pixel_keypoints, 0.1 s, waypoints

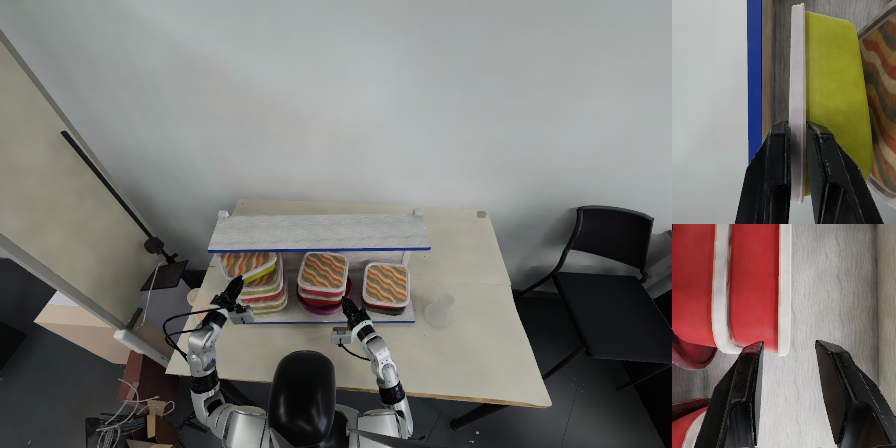R 25 234 892, -51 -59 63, 1 -73 -68, 29. L -266 156 828, 33 -71 62, 2 66 75, 9. Camera 1016, -1 -65 -76

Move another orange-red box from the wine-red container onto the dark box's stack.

R524652527503613528503597522 L380642500406587496403581504
